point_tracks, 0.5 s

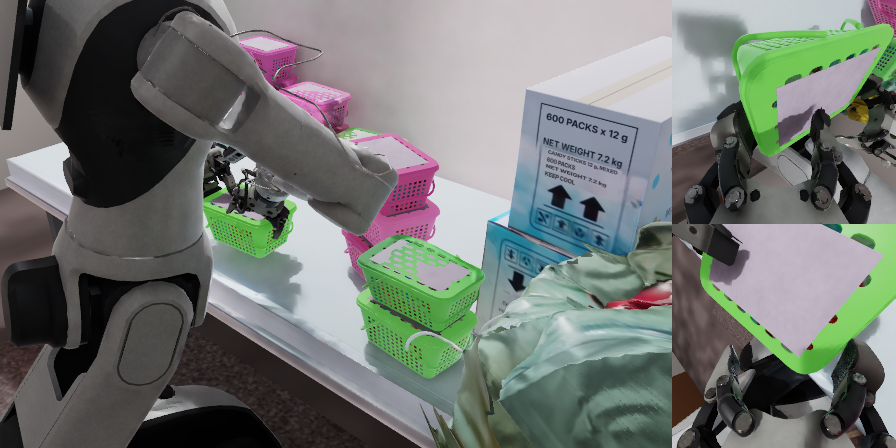R -180 -5 1469, -36 46 81, 90 39 19, 110. L -254 -61 1569, 42 91 6, 68 -26 -68, 64. Camera 833, -1 -87 -49
0: (268.5, 194.2, 1.371)
1: (224.6, 209.9, 1.457)
2: (280.5, 233.2, 1.481)
10: (203.7, 150.0, 1.561)
11: (236.5, 192.2, 1.540)
12: (215.8, 202.8, 1.597)

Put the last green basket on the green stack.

0: (266.9, 189.9, 1.361)
1: (222.2, 205.4, 1.445)
2: (277.9, 228.9, 1.471)
10: (206.5, 146.5, 1.547)
11: (239.8, 188.5, 1.525)
12: (220.2, 199.5, 1.580)
